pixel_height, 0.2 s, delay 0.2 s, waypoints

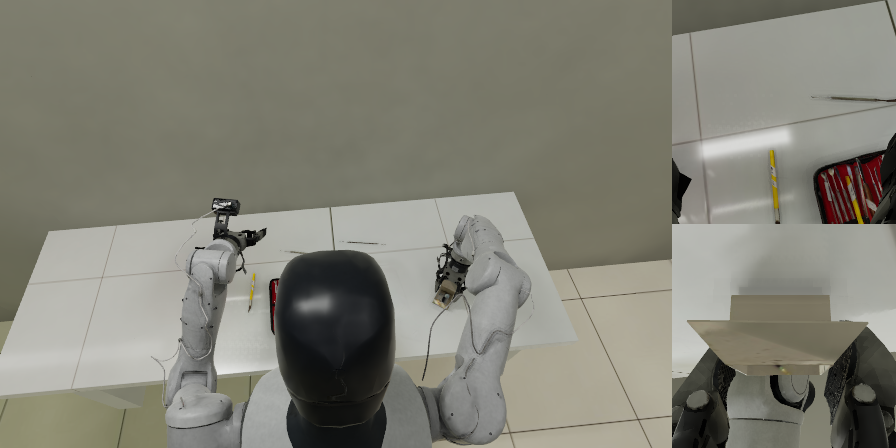R 327 1204 530, -24 88 -41, 87 0 -50, 57. L -301 954 634, 7 57 82, 100 1 -9, 120. Camera 1234, -2 83 56, 100 3 0

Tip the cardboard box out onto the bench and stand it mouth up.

R445293045515496492498
